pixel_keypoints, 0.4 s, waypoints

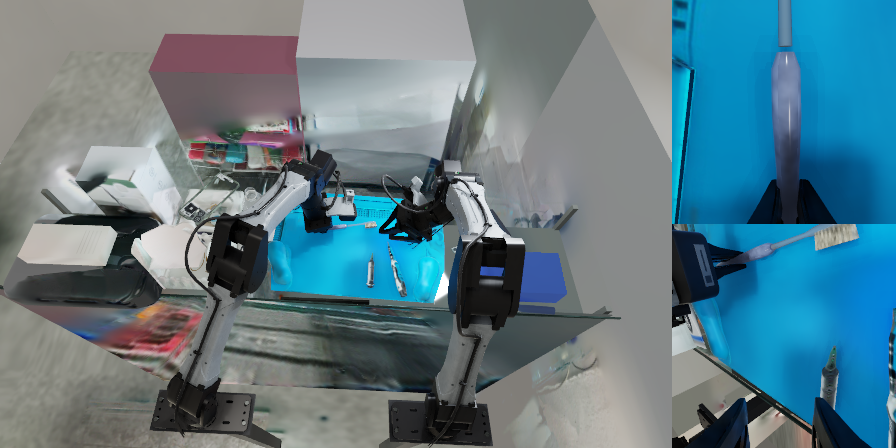R 127 19 964, -70 33 64, 71 43 56, 34. L -34 10 1078, 19 49 85, 14 85 -51, 10. Camera 938, -1 -53 -85

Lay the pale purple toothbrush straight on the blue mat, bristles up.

R594486499544504497560520501 L477459480489499486488490481
